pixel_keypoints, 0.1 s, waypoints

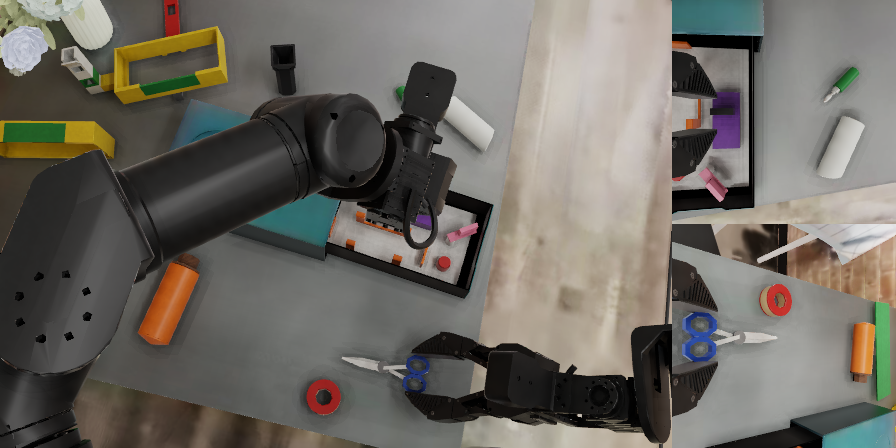R 108 192 845, -69 9 72, 20 -93 30, 48. L 92 -32 859, 6 12 99, 94 32 -10, 29. Camera 901, 0 -31 -95

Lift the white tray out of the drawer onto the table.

R665735501581757502588691499 L574436501589471501550451501
